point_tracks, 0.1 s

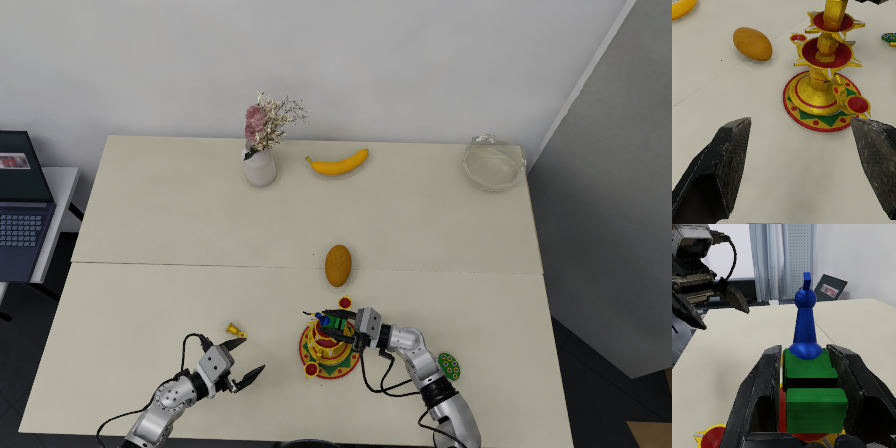R -21 196 946, -97 -22 12, 25 -87 42, 26. L -171 262 938, 72 -31 62, 62 70 -37, 61. Camera 1107, -2 -46 -89
0: (383.8, 336.1, 0.931)
1: (322.3, 332.4, 0.936)
2: (328.3, 310.5, 0.956)
10: (196.3, 386.8, 0.864)
11: (262.0, 371.5, 0.924)
12: (239.5, 339.0, 0.953)

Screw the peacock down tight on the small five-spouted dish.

0: (380.4, 347.1, 0.923)
1: (323.0, 326.4, 0.943)
2: (327.3, 317.5, 0.951)
10: (196.4, 386.8, 0.864)
11: (262.2, 371.6, 0.923)
12: (239.5, 338.9, 0.953)
